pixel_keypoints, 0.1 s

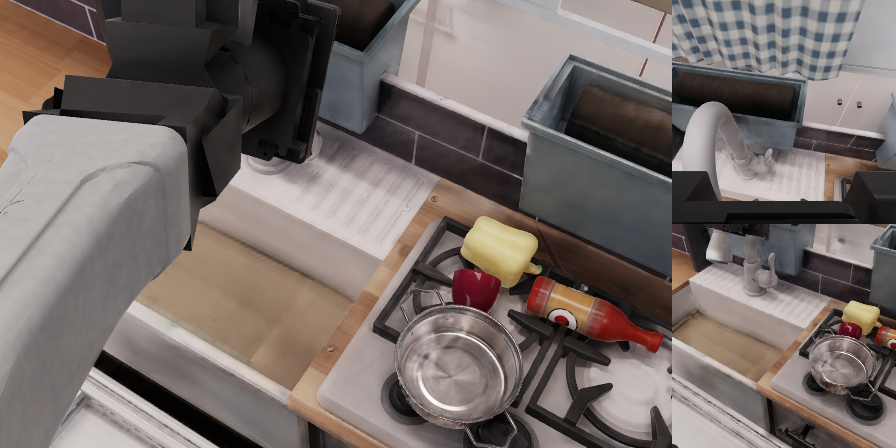R -39 -81 608, 29 -35 89, 94 29 -19, 36. Camera 775, 0 -58 -81

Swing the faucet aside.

R309417544367344539436387531
